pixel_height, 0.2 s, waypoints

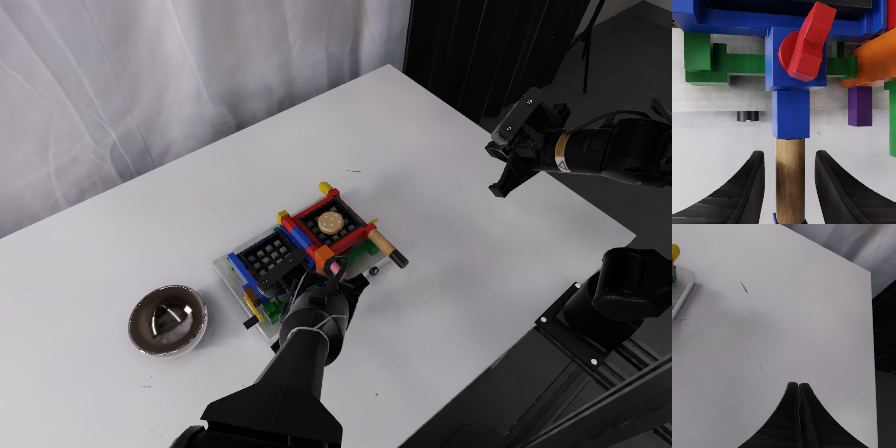R 251 472 511, -38 62 69, 63 -37 68, 0. L -27 630 298, -6 93 36, 78 -18 60, 31. Camera 697, 0 79 61, 100 0 0

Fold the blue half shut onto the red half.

R496149225 L320318067500500500496
